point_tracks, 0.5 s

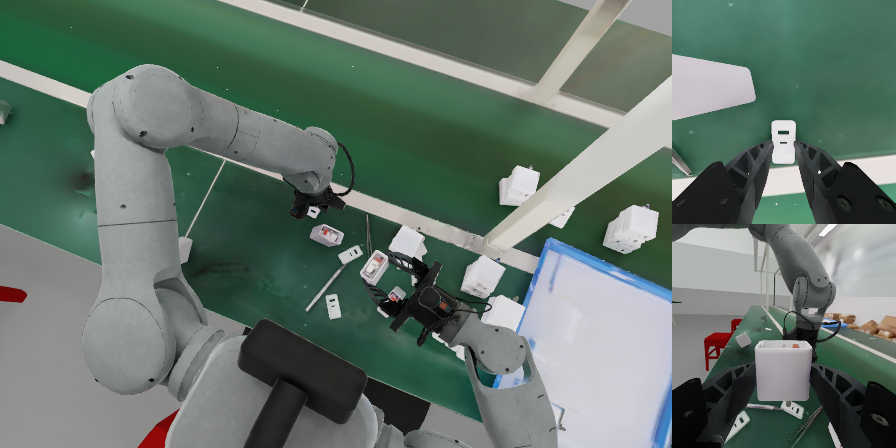R 79 89 855, -79 -53 31, 60 -77 20, 55. L -47 -45 1063, 0 29 96, -87 -46 14, 22. Camera 1014, 0 -30 -95
0: (431.1, 307.7, 0.818)
1: (365.7, 286.5, 0.847)
2: (388.7, 255.1, 0.863)
10: (313.9, 186.0, 0.948)
11: (308.6, 200.8, 1.066)
12: (324.2, 209.0, 1.060)

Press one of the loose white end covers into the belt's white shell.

0: (431.1, 307.7, 0.818)
1: (371.8, 278.1, 0.851)
2: (382.6, 263.4, 0.858)
10: (312.6, 180.2, 0.906)
11: (311.2, 197.2, 1.023)
12: (322.6, 204.5, 1.017)
